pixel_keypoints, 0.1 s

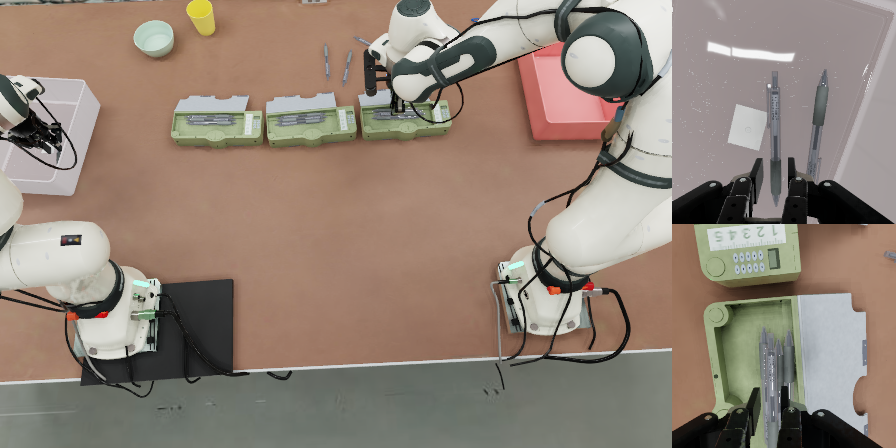R 165 -325 1229, 0 34 94, -2 -94 34, 22. L -789 -212 1218, -1 35 94, 97 -21 8, 26. Camera 1105, 0 -35 -94

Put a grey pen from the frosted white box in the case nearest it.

R564287499559336501558321498 L191352499230385499210391499
